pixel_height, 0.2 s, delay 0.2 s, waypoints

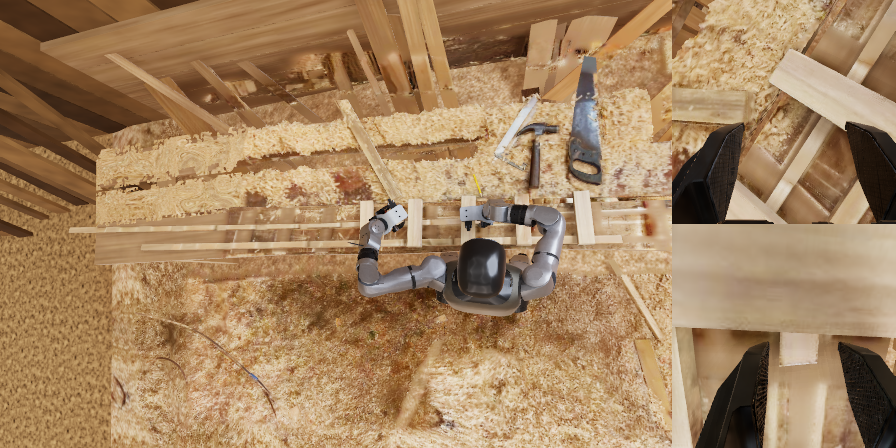R 4 1671 200, -26 96 -7, -2 6 100, 37. L -259 1547 213, 35 84 41, 52 19 -83, 58. Camera 1690, -29 95 12, 95 30 0

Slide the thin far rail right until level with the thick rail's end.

R481221012499500500499 L399214143499500500501
